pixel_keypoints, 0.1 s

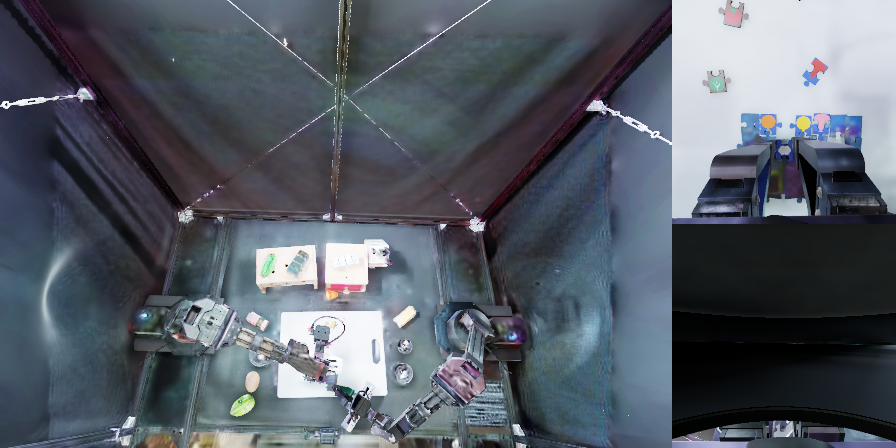R -1 533 1111, -78 -35 52, -57 73 -37, 0. L -60 462 1138, -2 30 95, 99 12 -2, 11. Camera 1252, 4 -44 -90

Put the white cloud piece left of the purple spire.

R530778503502740504499748504 L482712500489708500476706500
